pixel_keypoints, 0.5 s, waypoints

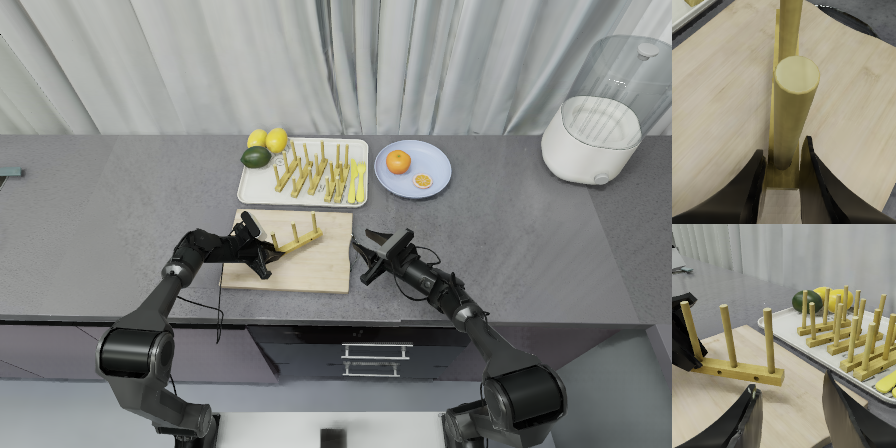R 61 37 924, -71 -45 54, 68 -63 38, 34. L -148 69 1009, 62 8 78, 52 71 -48, 17. Camera 942, -3 -56 -83

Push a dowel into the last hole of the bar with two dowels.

R570565500518538499536512501 L369483523400474546393470532
